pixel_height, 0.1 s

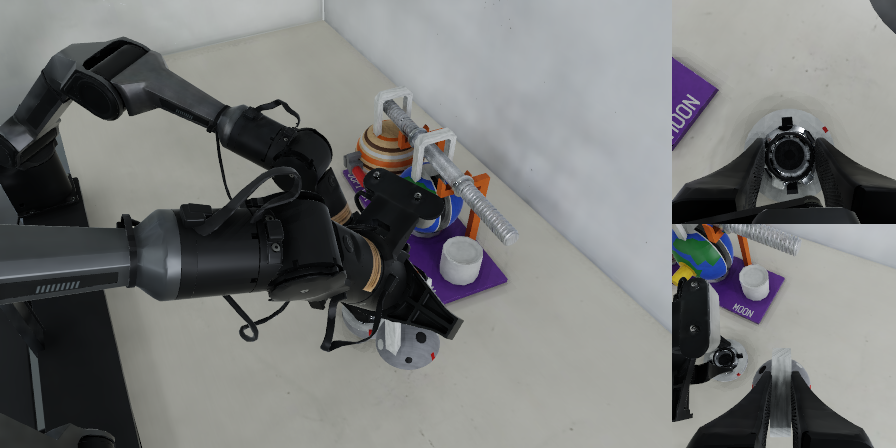R 68 457 359, 45 78 43, 73 -4 -68, 14. L 38 611 462, 37 89 -26, -55 -2 -84, 39. Camera 669, -1 71 71, 100 1 0

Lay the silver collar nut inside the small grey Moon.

R408290212500500500486 L369303056500500500461
